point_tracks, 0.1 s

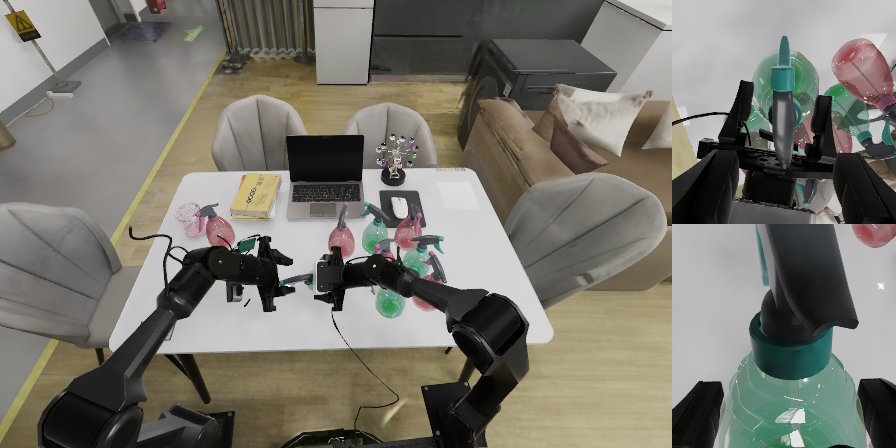R -44 152 835, -67 22 71, -2 -96 28, 68. L -112 121 724, 52 23 82, -14 -93 35, 50. Camera 864, 0 -66 -75
0: (351.0, 276.1, 0.750)
1: (319.7, 297.7, 0.823)
2: (319.5, 264.4, 0.847)
10: (249.4, 270.3, 0.625)
11: (286.6, 261.4, 0.736)
12: (289.2, 291.1, 0.712)

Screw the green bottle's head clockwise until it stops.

0: (350.9, 275.9, 0.750)
1: (319.6, 294.0, 0.825)
2: (319.4, 267.7, 0.845)
10: (253.0, 271.5, 0.632)
11: (289.2, 264.5, 0.741)
12: (291.7, 288.7, 0.722)
